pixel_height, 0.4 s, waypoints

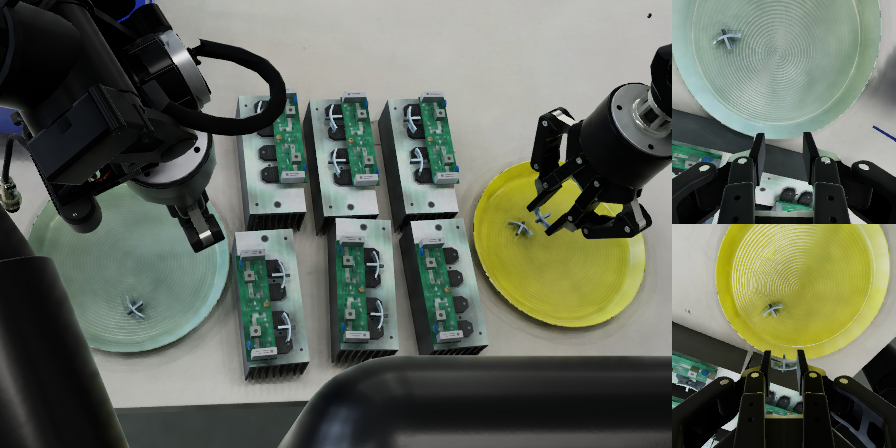R 342 755 366, -14 99 -8, 55 1 -83, 26. L -1 770 354, 14 98 14, -48 -5 88, 34. Camera 850, 16 90 40, 98 -17 0

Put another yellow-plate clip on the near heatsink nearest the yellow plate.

R486244099498545502474 L127293058495476497499
